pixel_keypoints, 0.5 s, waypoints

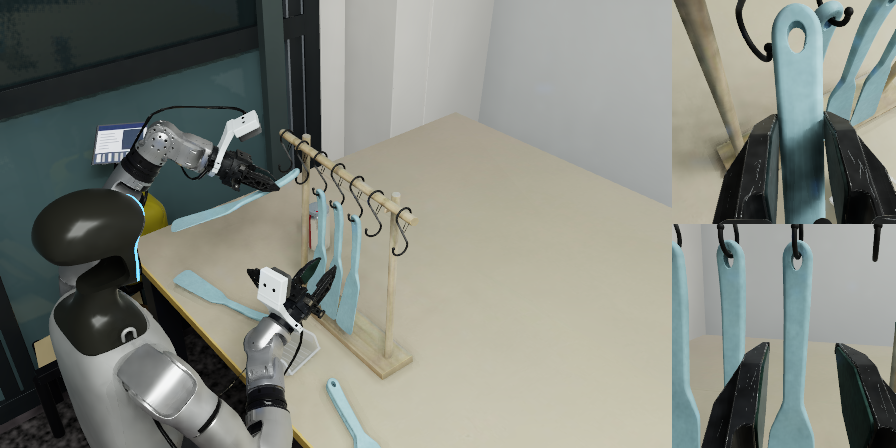R -21 75 1148, 58 -74 34, 77 36 -52, 31. L -117 -74 1237, 86 35 37, 18 46 -87, 20. Camera 957, 0 -82 -57

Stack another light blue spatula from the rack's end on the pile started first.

R452639510481548509506568507 L368498585409564569414555553
